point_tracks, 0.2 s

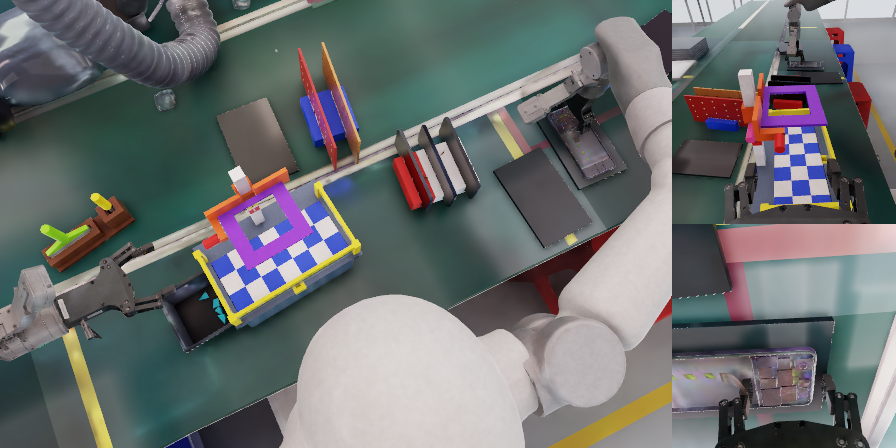R 514 -240 1129, 16 21 96, -41 -88 26, 65. L -270 70 765, 82 -41 39, 52 81 -26, 67. Camera 1037, 0 -29 -96
0: (587.6, 89.2, 1.013)
1: (580.7, 130.8, 1.118)
2: (560.2, 98.8, 1.140)
10: (71.5, 309.1, 0.717)
11: (167.3, 295.6, 0.753)
12: (142.0, 246.8, 0.776)

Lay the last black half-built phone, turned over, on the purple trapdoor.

0: (586.6, 90.6, 1.016)
1: (580.0, 132.2, 1.121)
2: (559.3, 100.0, 1.143)
10: (71.6, 309.1, 0.717)
11: (167.5, 295.8, 0.754)
12: (141.9, 246.6, 0.776)
